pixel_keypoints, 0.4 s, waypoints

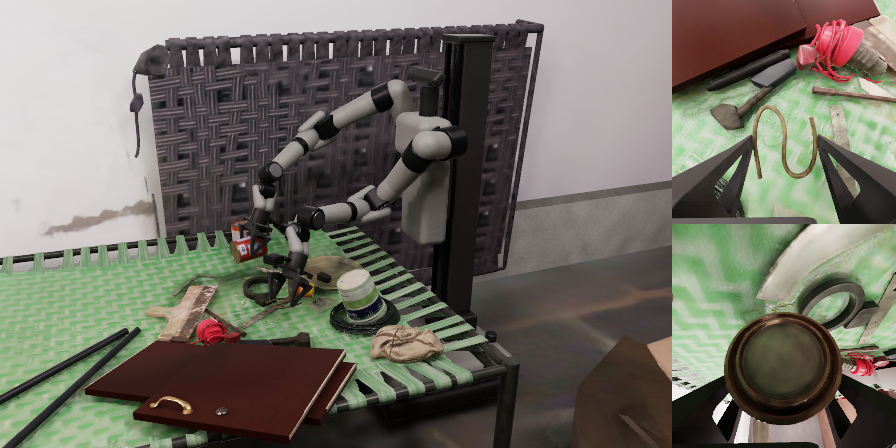R -278 77 1935, -35 93 9, 51 27 -81, 74. L -146 208 1666, -32 93 -19, -77 -14 62, 76. Camera 848, 0 -94 -34

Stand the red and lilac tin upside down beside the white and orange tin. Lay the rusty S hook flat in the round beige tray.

R426478499408524496417535503 L462549502438606499460615503
